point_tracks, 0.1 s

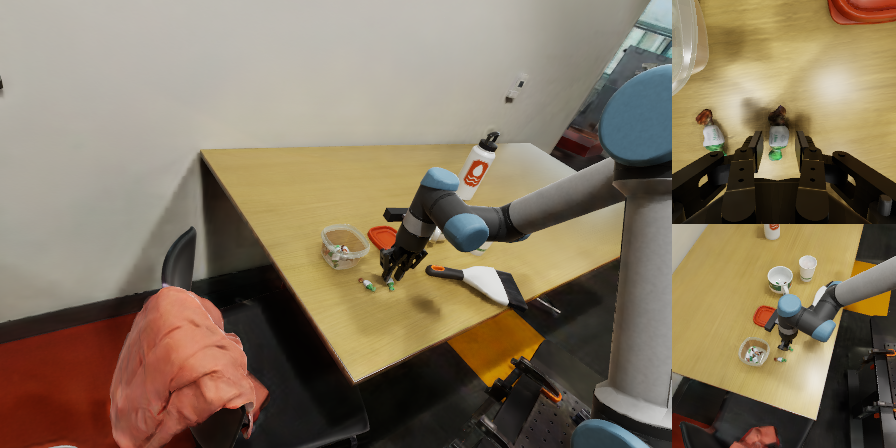R 147 129 1021, -29 78 55, 88 -1 48, 30. Camera 661, 29 -78 -56
0: (411.5, 238.7, 0.955)
1: (385.1, 275.1, 1.009)
2: (401.0, 273.7, 1.033)

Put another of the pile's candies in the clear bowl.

0: (409.5, 241.7, 0.961)
1: (383.4, 277.6, 1.015)
2: (399.1, 276.1, 1.039)
